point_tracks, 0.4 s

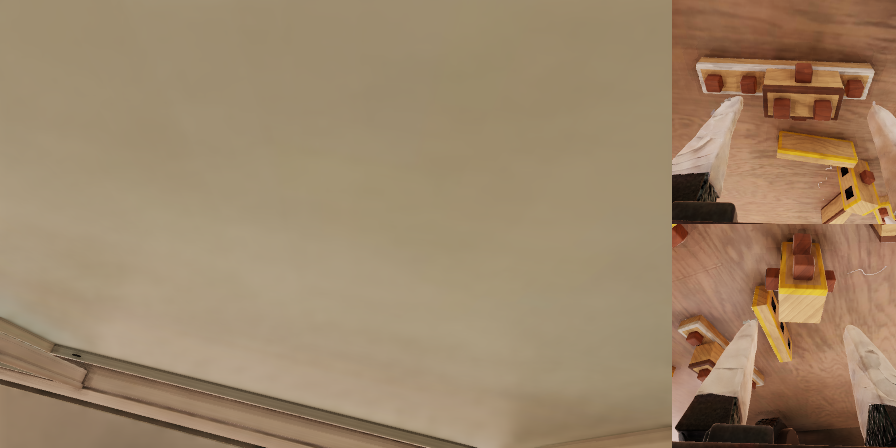R -213 36 943, 11 33 94, -83 -49 27, 50. L -32 -12 974, -1 46 89, -17 87 -46, 71. Camera 952, 0 -46 -89
0: (202.8, 222.1, 0.831)
1: (239.7, 252.1, 0.934)
2: (211.4, 234.0, 0.952)
10: (318.3, 185.8, 0.868)
11: (315.3, 238.3, 0.953)
12: (323.9, 198.4, 0.995)

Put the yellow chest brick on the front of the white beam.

0: (204.1, 225.0, 0.839)
1: (240.1, 253.9, 0.942)
2: (212.3, 236.0, 0.960)
10: (327.1, 186.6, 0.861)
11: (323.4, 239.5, 0.947)
12: (331.6, 199.0, 0.989)
